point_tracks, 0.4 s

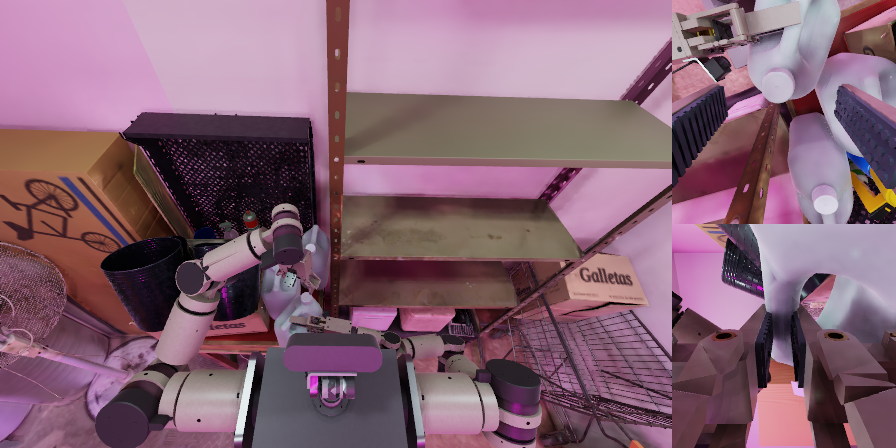R -133 311 864, -98 -16 9, -3 63 78, 11. L -107 190 807, 1 67 74, -93 -28 25, 65. Camera 1147, 3 -62 -78
0: (331.4, 328.0, 0.853)
1: (294.3, 318.9, 0.852)
2: (295.2, 322.2, 0.876)
10: (295.9, 265.3, 0.717)
11: (288.1, 282.7, 0.818)
12: (313.3, 292.1, 0.796)

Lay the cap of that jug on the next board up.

0: (331.4, 327.1, 0.845)
1: (294.2, 318.6, 0.848)
2: (294.8, 320.7, 0.863)
10: (295.9, 265.3, 0.717)
11: (288.1, 282.7, 0.817)
12: (313.3, 292.2, 0.796)
